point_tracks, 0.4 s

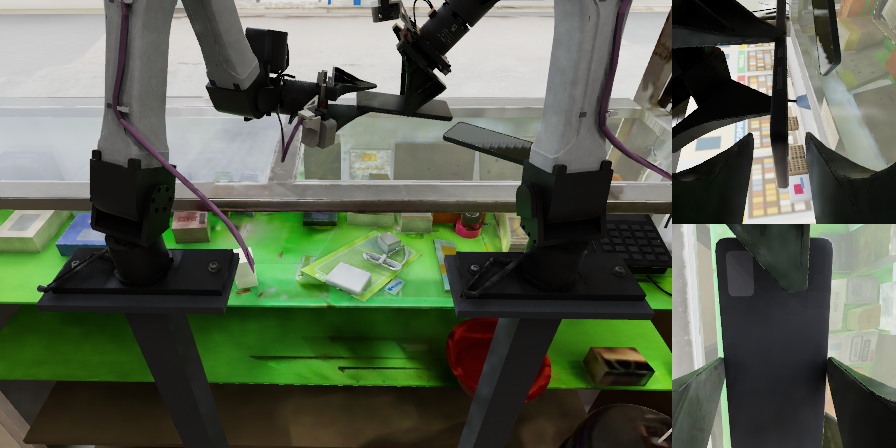R 119 -215 781, -65 59 48, 4 -60 80, 74. L 55 -216 790, 99 11 5, -11 79 61, 38. Camera 661, -1 -78 -62
0: (461.2, 43.3, 0.724)
1: (408.3, 109.0, 0.744)
2: (403.8, 87.7, 0.819)
10: (298.5, 90.1, 0.784)
11: (365.4, 114.3, 0.807)
12: (370.7, 81.9, 0.772)

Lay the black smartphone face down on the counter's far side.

0: (482.5, 43.6, 0.727)
1: (427.2, 103.7, 0.766)
2: (424.7, 91.7, 0.808)
10: (298.5, 90.1, 0.784)
11: (365.4, 114.4, 0.807)
12: (370.7, 81.8, 0.772)
